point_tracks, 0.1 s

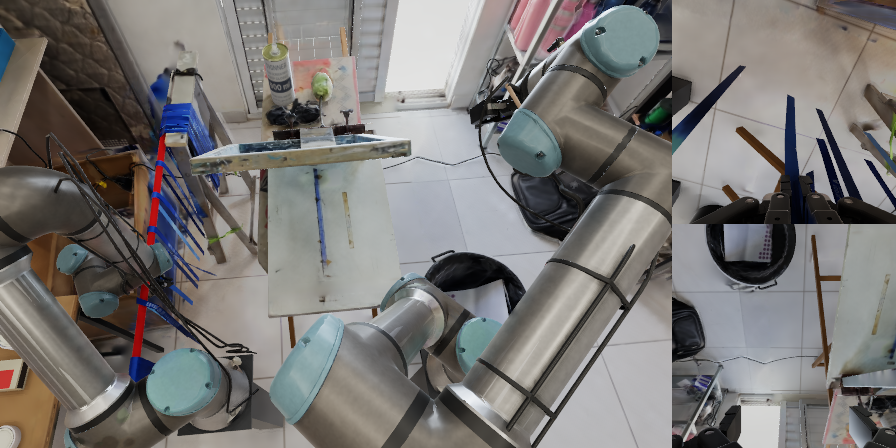R 308 -192 740, -1 3 100, -100 8 -2, 88. L -525 181 1231, 40 31 86, -39 -80 47, 10. Camera 989, -3 -49 -87
0: (533.5, 99.8, 0.620)
1: (528.9, 119.4, 0.741)
2: (472.1, 123.8, 0.739)
10: (135.4, 274.4, 1.128)
11: (166.8, 277.9, 1.238)
12: (168.6, 286.1, 1.225)

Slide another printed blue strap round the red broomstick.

10: (135.9, 273.9, 1.130)
11: (167.6, 279.8, 1.237)
12: (168.3, 285.6, 1.228)
